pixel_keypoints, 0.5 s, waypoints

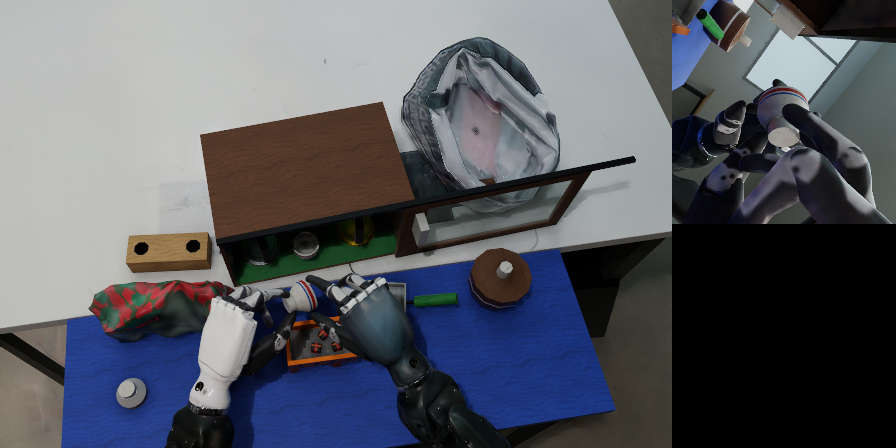R -30 103 852, -99 -3 16, -7 -78 -62, 60, tips -75 77 153, -81 151 162, -83 101 130, -110 121 131, -97 103 84. L -63 109 842, 95 -29 7, -23 -88 -42, 23, tips 65 98 154, 69 144 159, 74 111 130, 101 133 132, 88 112 84. Camera 957, 0 -46 -89

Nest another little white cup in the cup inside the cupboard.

R557614503472626490468591514t500505499i500492500 L368660500452608504457633497t500500500i500500500m500500500
